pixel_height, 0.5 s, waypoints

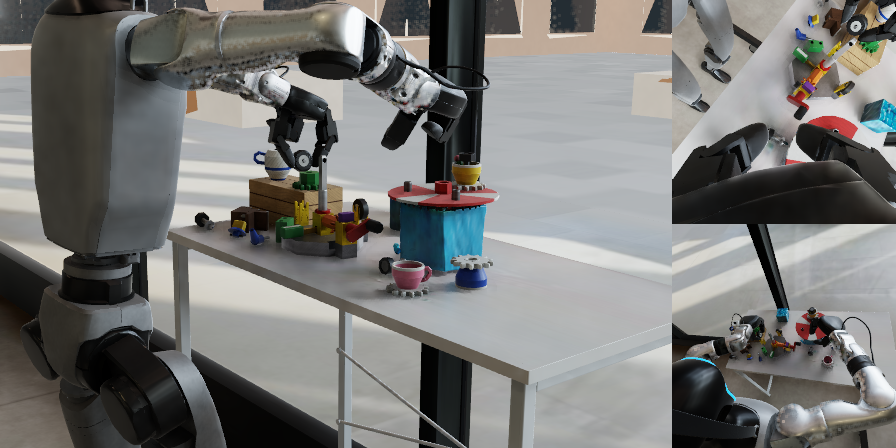R 81 176 1271, -47 76 45, 35 -30 89, 23, tips -25 64 124, -24 93 117, -53 38 50. L -50 244 1492, 5 98 -21, 86 6 51, 33, tips 22 62 122, 25 101 125, 50 39 48. Camera 372, 0 22 97, 100 -1 0

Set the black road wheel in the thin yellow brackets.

R398140196500501500506t500501500i500499500m500500500 L303187084525501506467i500500500
